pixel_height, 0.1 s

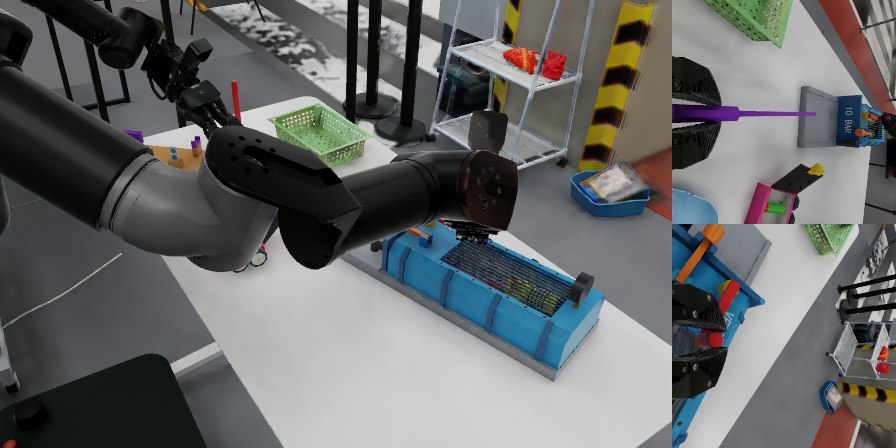R 221 589 824, 17 65 74, 97 1 -23, 16. L -201 643 1144, 65 58 -48, -59 0 -81, 17. Camera 722, 0 59 81, 100 0 0

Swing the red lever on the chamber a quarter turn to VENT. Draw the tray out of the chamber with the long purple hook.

R473218135500501499495 L243150082500501500483
